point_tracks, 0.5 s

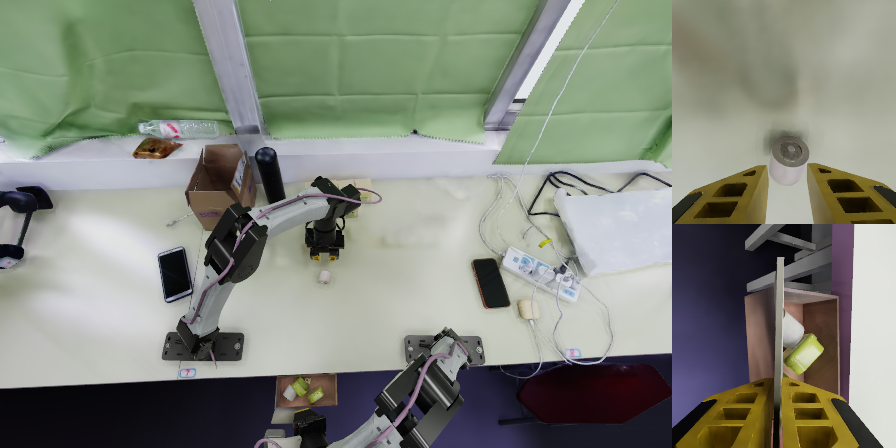R -84 458 826, -38 -12 92, -3 -99 -14, 4. L -32 94 975, -3 69 73, 100 1 2, 22. Camera 967, 1 -47 -88
0: (317.6, 454.3, 0.716)
1: (300.9, 422.4, 0.828)
2: (300.4, 413.0, 0.825)
10: (324.8, 228.7, 0.888)
11: (332.2, 257.9, 0.976)
12: (317.2, 257.7, 0.975)

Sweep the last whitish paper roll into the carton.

0: (317.6, 454.3, 0.717)
1: (300.7, 421.6, 0.828)
2: (300.4, 413.9, 0.825)
10: (324.6, 238.5, 0.898)
11: (332.0, 261.7, 0.996)
12: (317.1, 261.6, 0.995)
